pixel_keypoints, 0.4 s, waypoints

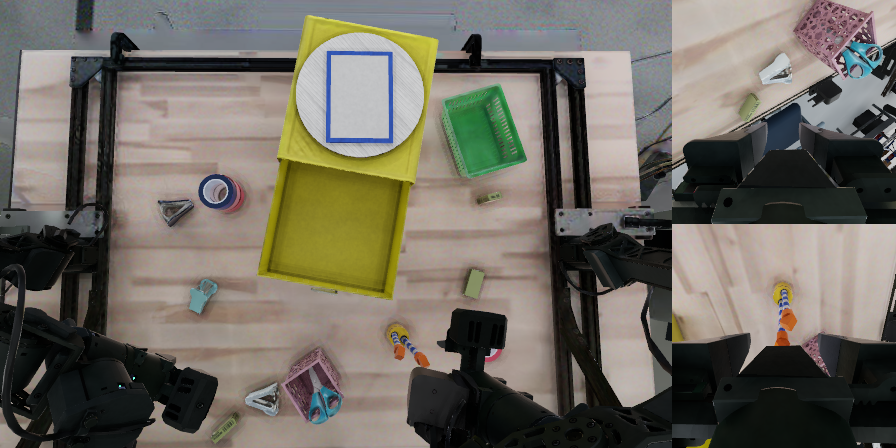R 141 196 486, -19 5 98, -15 99 -8, 64. L -199 242 522, 43 56 71, 84 4 -54, 30. Camera 699, 2 -8 -100

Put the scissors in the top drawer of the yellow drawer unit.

R759708503649626471664741469 L292719500374760498350744503
